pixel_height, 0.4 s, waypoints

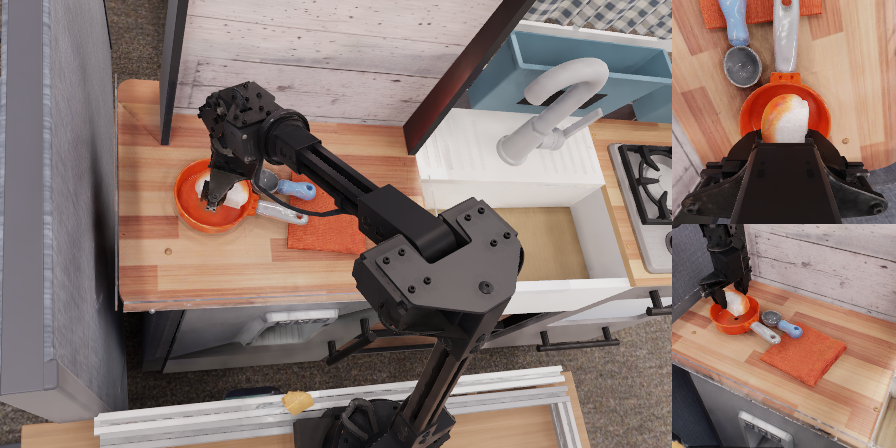R 69 641 323, 1 100 0, -15 0 -99, 34. Camera 700, 29 87 39, 95 -31 0

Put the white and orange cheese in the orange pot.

R208193032500500500489
